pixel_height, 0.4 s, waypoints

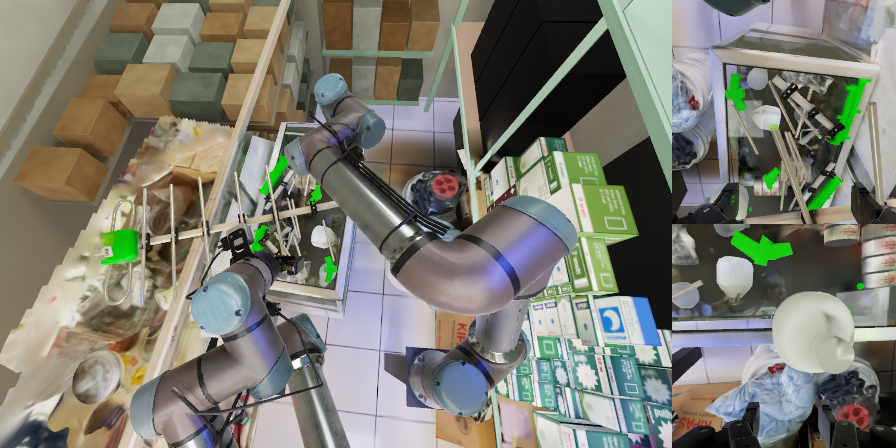R 48 785 530, 26 96 -4, 19 -1 98, 51. L -171 670 200, 1 87 50, -100 -2 6, 88. Camera 1226, -3 92 39, 100 4 0

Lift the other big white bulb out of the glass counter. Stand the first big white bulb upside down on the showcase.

R374196337509519562501 L290231567491487490467
